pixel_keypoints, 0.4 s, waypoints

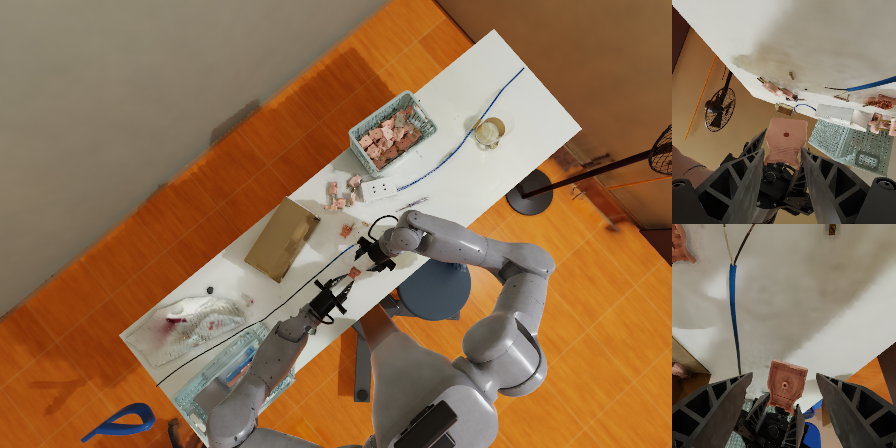R 87 134 1024, -45 48 75, 77 63 6, 48. L 44 179 1019, 73 -62 27, -68 -64 36, 27. Camera 1129, 1 -6 -100

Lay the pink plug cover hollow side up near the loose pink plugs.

R546536501518553493531570493 L486618500509574495517587506
